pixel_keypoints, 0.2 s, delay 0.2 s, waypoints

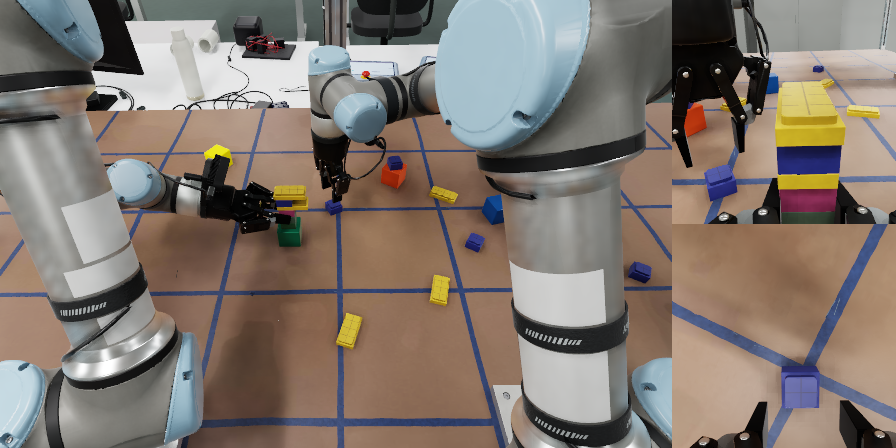R -10 -75 918, 1 69 72, 46 64 -62, 50. L -105 -23 838, 97 16 20, 2 73 -69, 32. Camera 668, -1 -69 -72

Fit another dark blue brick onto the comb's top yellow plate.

R496411536490457534505486531 L395470499451489513451479487
